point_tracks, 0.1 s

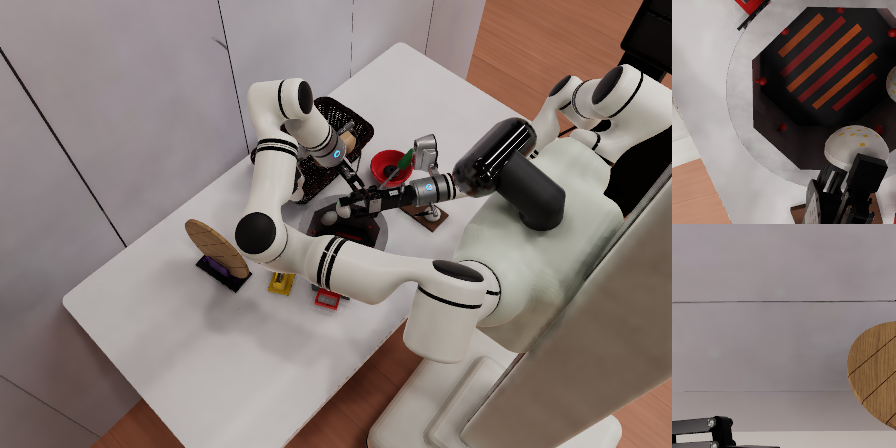R 22 -34 1171, -98 19 -11, 1 53 85, 40. L 43 -80 1120, 37 32 87, -47 -75 47, 52. Camera 1202, 0 -53 -85
0: (403.3, 196.5, 1.184)
1: (346.7, 199.2, 1.145)
2: (346.5, 215.3, 1.196)
10: (335.2, 157.5, 1.016)
11: (349.2, 170.1, 1.137)
12: (367.3, 196.6, 1.103)

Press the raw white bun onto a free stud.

0: (403.3, 196.5, 1.184)
1: (346.7, 204.6, 1.162)
2: (346.6, 210.0, 1.179)
10: (330.3, 162.5, 1.020)
11: (344.7, 174.4, 1.142)
12: (362.8, 201.4, 1.107)
